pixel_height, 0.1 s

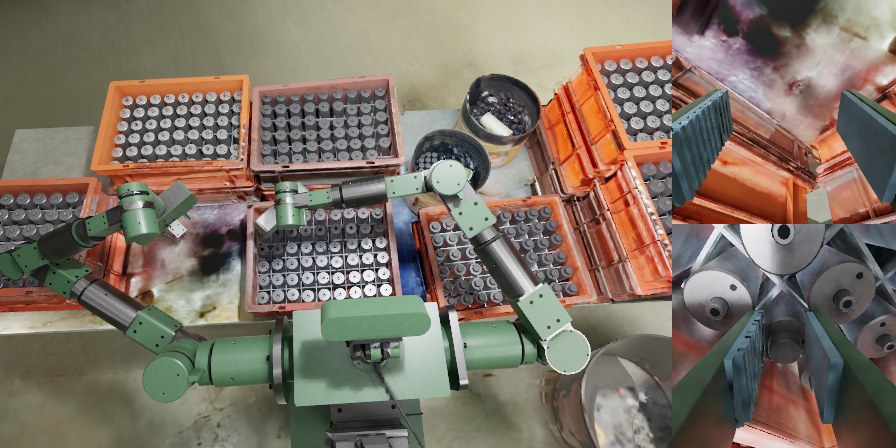R -171 1029 397, -19 97 11, -67 -5 -74, 22. L -410 888 335, -15 98 15, -69 0 -72, 59. Camera 1128, -1 94 35, 100 1 0

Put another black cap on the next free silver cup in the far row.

R280219116500500500501 L176224239500500500501
